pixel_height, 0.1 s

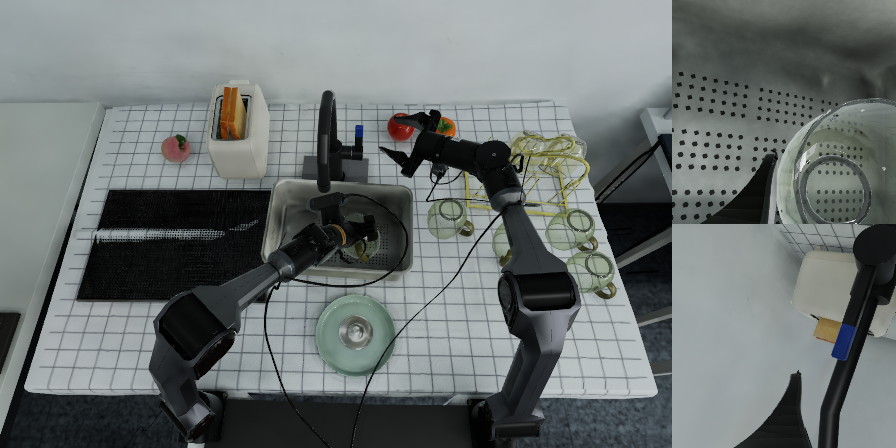R 105 690 530, -76 34 55, -45 35 -82, 65. L 23 842 379, 35 80 48, 91 -41 2, 87. Camera 937, -2 91 42, 100 2 0

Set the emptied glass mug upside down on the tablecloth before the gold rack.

R399152250496497487535 L362227113486491479459
